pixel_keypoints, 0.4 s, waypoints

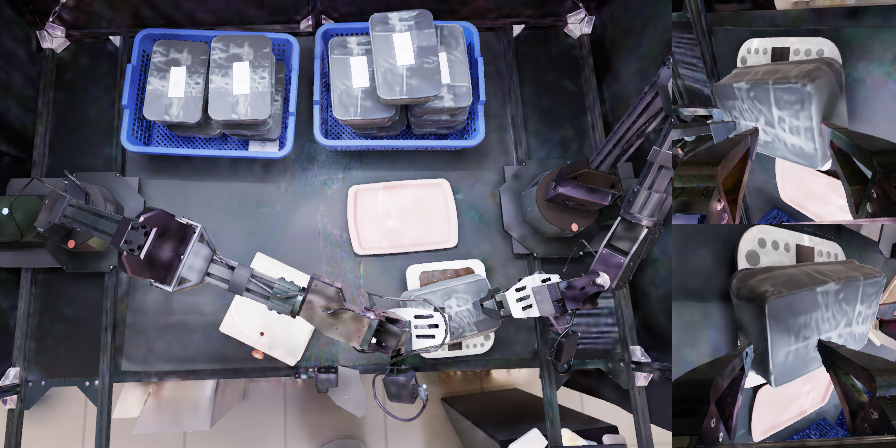R 282 145 853, -53 31 79, -81 11 -58, 55. L 167 176 828, 56 16 81, -83 15 54, 54. Camera 952, 1 -20 -98

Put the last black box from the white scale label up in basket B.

R713593431662610436638621435 L567627461579627465616623467
